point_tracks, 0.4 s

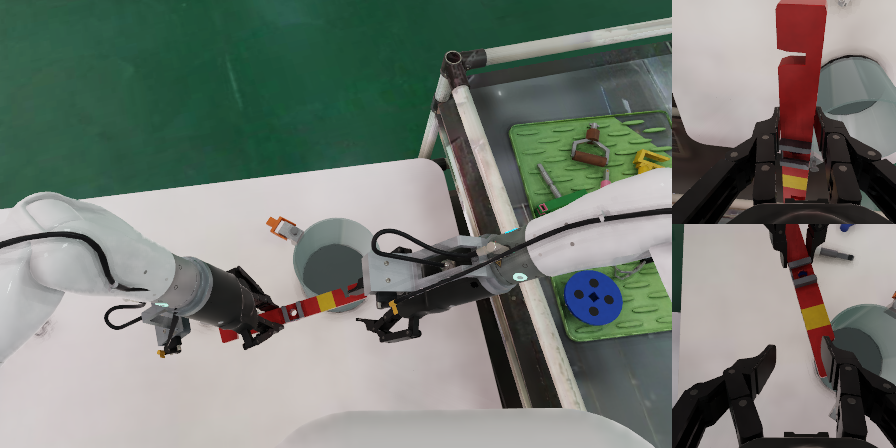R 34 118 783, -63 32 71, -6 -93 36, 38. L -97 147 842, 33 31 89, -29 -86 41, 27. Camera 1037, 0 -40 -92
0: (420.8, 286.0, 0.697)
1: (361.2, 325.6, 0.772)
2: (358.2, 286.2, 0.793)
10: (235.7, 304.5, 0.735)
11: (270.4, 304.4, 0.851)
12: (277.8, 332.8, 0.832)

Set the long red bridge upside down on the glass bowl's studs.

0: (421.0, 285.6, 0.697)
1: (361.3, 324.5, 0.772)
2: (358.4, 286.0, 0.793)
10: (251.6, 300.5, 0.709)
11: (291.7, 310.0, 0.818)
12: (292.3, 323.1, 0.810)
